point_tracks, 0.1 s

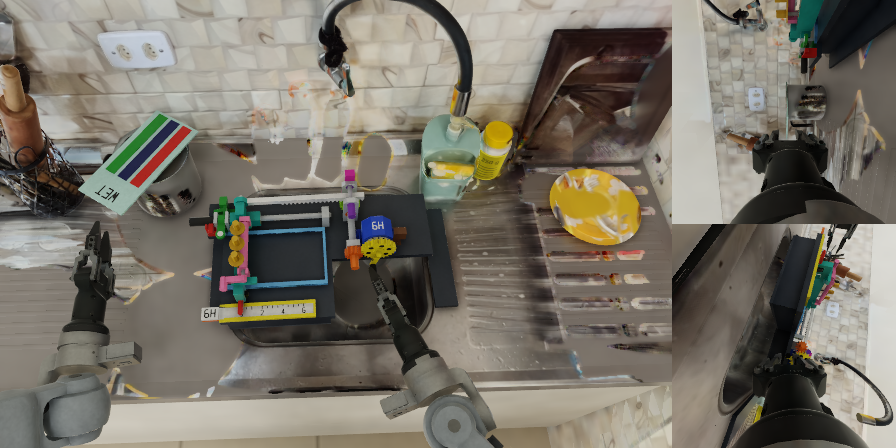R 69 96 962, -39 -75 53, -26 -47 -85, 25. L -414 14 923, -7 -88 47, 1 47 88, 38. Camera 952, 0 -48 -88
0: (403.3, 331.8, 0.898)
1: (375.7, 280.4, 0.981)
2: (370.8, 271.1, 0.943)
10: (91.8, 295.9, 0.866)
11: (108.4, 239.3, 0.948)
12: (95.3, 224.2, 0.897)

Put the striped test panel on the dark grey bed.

0: (403.1, 332.0, 0.898)
1: (375.4, 280.6, 0.981)
2: (370.6, 271.2, 0.942)
10: (91.9, 296.0, 0.866)
11: (108.4, 239.3, 0.948)
12: (95.4, 224.3, 0.897)
